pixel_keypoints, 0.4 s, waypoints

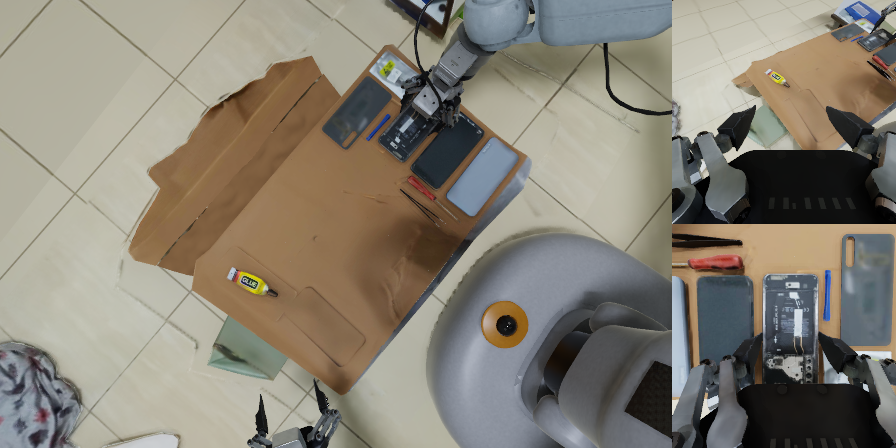R 167 -214 967, -26 36 90, -76 -65 4, 74. L -83 280 788, -23 -65 72, 95 -32 2, 92. Camera 966, 0 -6 -100

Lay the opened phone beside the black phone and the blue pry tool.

R605295503594367503564330503 L464849500482729500422759500
